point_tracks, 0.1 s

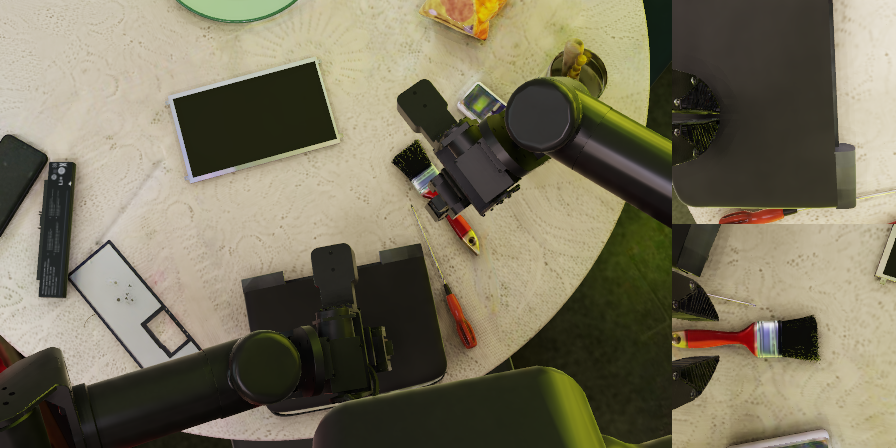R 162 -33 1173, 0 15 99, 81 -58 8, 31. L 46 175 1149, 18 14 97, 97 -18 -16, 4. Camera 1223, 0 -15 -99
0: (464.8, 183.8, 1.055)
1: (437.4, 211.1, 1.171)
2: (466.6, 190.2, 1.175)
10: (355.9, 353.2, 1.032)
11: (378.6, 350.6, 1.147)
12: (361.1, 353.5, 1.151)

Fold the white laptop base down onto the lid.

0: (464.9, 184.5, 1.055)
1: (437.1, 212.2, 1.171)
2: (467.1, 190.6, 1.176)
10: (355.6, 351.2, 1.033)
11: (377.8, 347.9, 1.148)
12: (360.7, 350.8, 1.152)
